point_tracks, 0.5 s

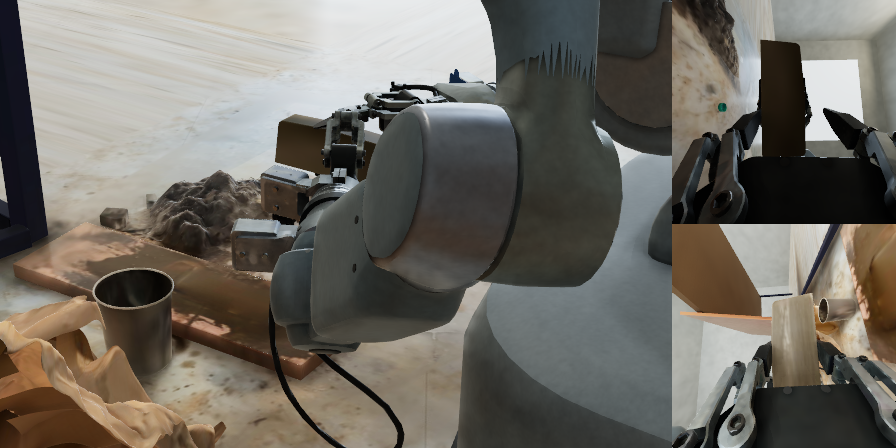R -13 -80 1205, -90 21 -38, 2 89 46, 54. L 16 -83 1181, 8 -47 88, 0 -88 -47, 81. Camera 697, 0 -89 -46
0: (421.4, 129.1, 1.250)
1: (322.9, 117.4, 1.188)
2: (324.7, 180.9, 1.222)
10: (342.1, 196.4, 1.076)
11: (351.1, 100.0, 1.157)
12: (350.8, 188.2, 1.205)

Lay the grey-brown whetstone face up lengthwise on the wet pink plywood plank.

0: (423.5, 125.1, 1.254)
1: (325.8, 123.6, 1.197)
2: (326.7, 166.1, 1.220)
10: (342.0, 204.6, 1.066)
11: (351.0, 107.9, 1.149)
12: (350.5, 197.2, 1.196)
